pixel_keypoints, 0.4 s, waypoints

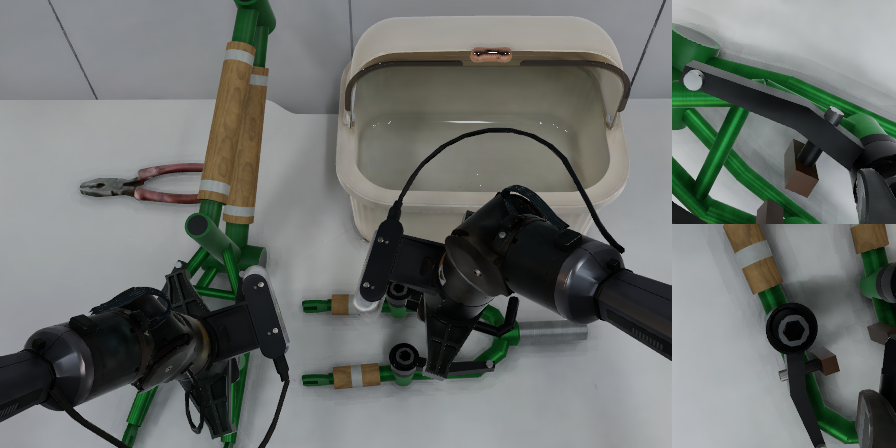R 107 91 777, -7 36 93, 29 -88 36, 11. L -123 142 797, 12 22 97, 33 91 -25, 19. Camera 852, -5 -54 -84

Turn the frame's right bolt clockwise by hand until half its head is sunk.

R629580500598647501604613499 L350686503388717504380676501
